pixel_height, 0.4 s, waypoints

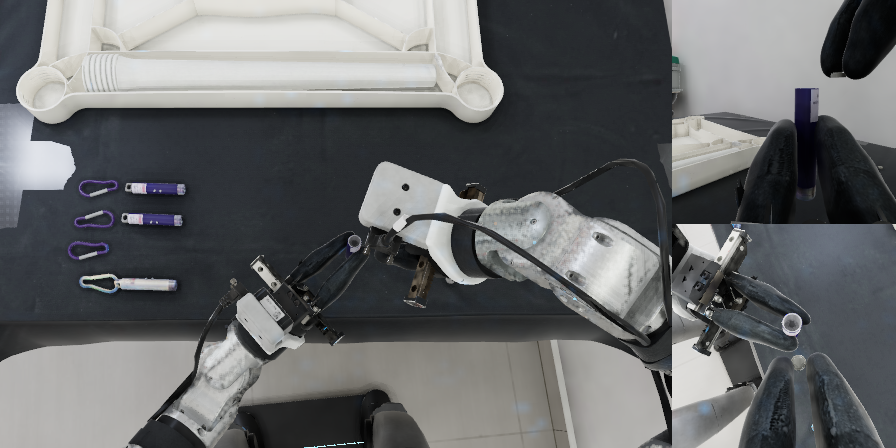R 62 544 130, -53 83 18, 32 1 95, 8. L 28 584 132, 69 -35 63, 67 -1 -74, 11. Camera 719, 3 96 26, 100 -3 0

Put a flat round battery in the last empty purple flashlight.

R380243178501498500497 L349251135500500500489
